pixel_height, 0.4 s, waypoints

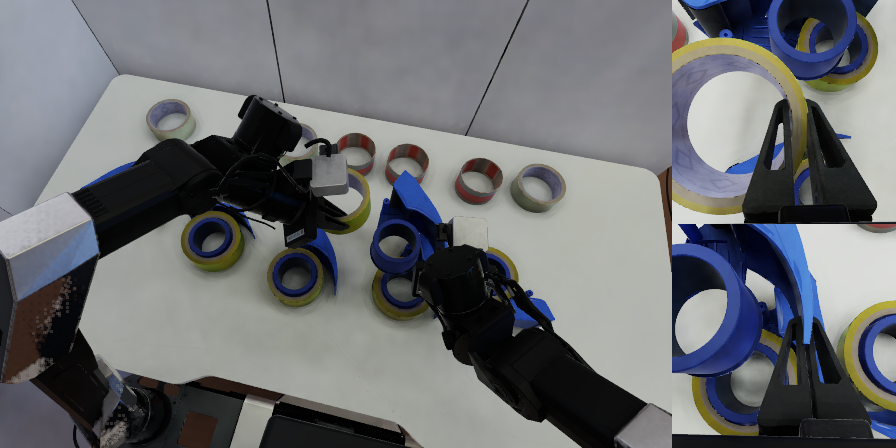R 161 568 216, 3 62 78, 100 1 -5, 4. L 7 521 249, 74 67 2, 2 0 -100, 12. Camera 690, 0 91 42, 100 0 0

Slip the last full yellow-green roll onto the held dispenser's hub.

R442254122500500500496 L376247189504532494488
